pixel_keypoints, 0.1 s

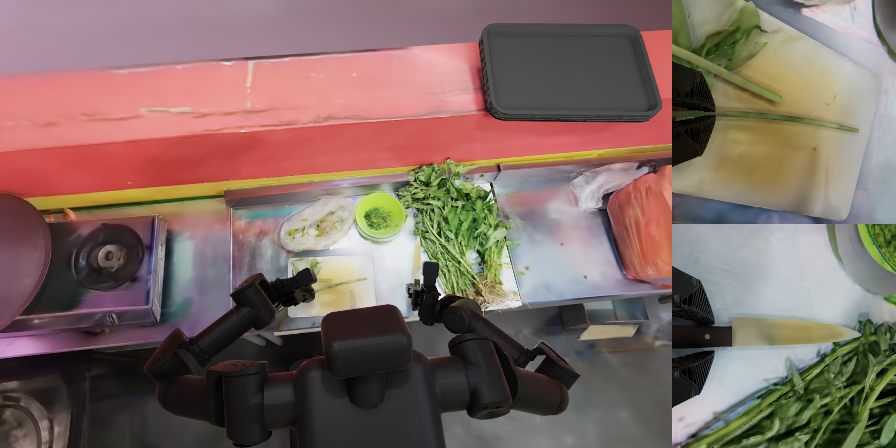R 286 219 1419, 6 -9 99, 99 10 -5, 26. L -84 237 1409, 45 15 88, 37 87 -34, 5. Camera 1424, -1 -36 -93

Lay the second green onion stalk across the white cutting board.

R586606493577591493586593494 L457600492476603494475598491
